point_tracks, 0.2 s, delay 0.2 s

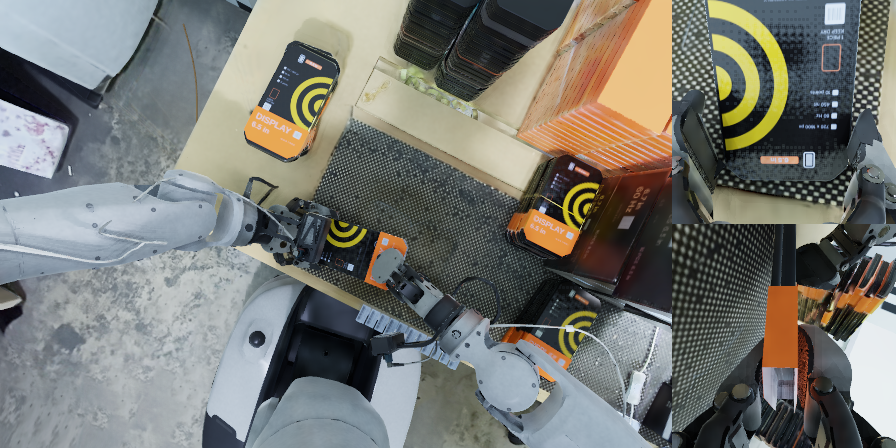R 78 60 632, -66 -61 43, -46 -12 -88, 14. L -20 28 677, 79 19 59, -28 96 7, 89. Camera 708, 0 3 -100
0: (439.5, 311.1, 0.580)
1: (386.6, 260.3, 0.647)
2: (379.3, 259.4, 0.617)
10: (264.1, 227.7, 0.607)
11: (316.2, 268.8, 0.681)
12: (333.3, 210.6, 0.673)

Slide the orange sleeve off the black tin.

0: (441.7, 311.9, 0.578)
1: (388.0, 260.7, 0.643)
2: (381.7, 260.1, 0.617)
10: (264.1, 227.6, 0.607)
11: (317.3, 265.0, 0.681)
12: (332.1, 214.5, 0.674)
